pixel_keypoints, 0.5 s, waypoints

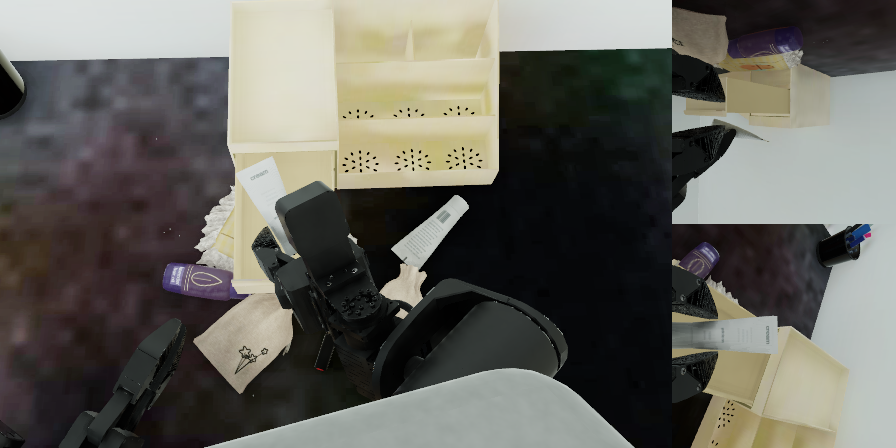R -57 3 774, -36 -40 85, 88 -44 17, 33. L -180 120 771, 48 -82 30, 0 -35 -94, 23. Camera 883, 0 -34 -94

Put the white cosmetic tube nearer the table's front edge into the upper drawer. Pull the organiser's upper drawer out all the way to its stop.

R452553557434504569460495560 L279806500335653497344666503
